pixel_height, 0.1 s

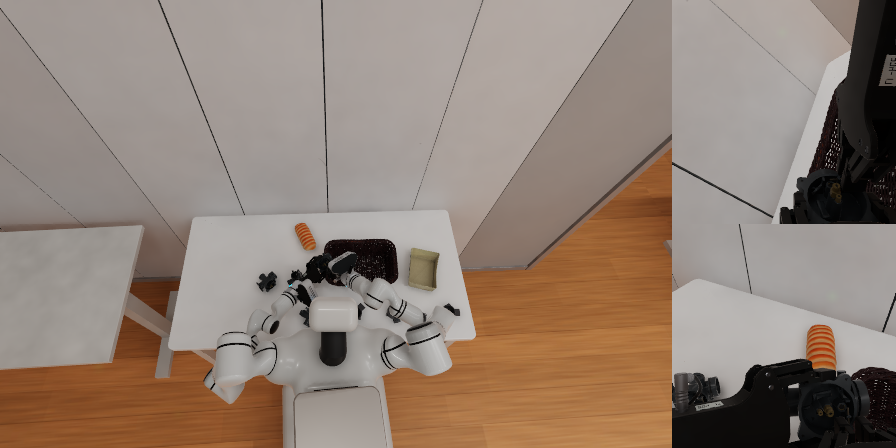R -15 1273 575, -43 67 61, 83 3 56, 12. L -50 1273 580, 53 34 78, 36 74 -57, 54. Camera 1444, 0 86 51, 100 0 0

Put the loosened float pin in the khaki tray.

R330265169500500500497 L322264170500500500459
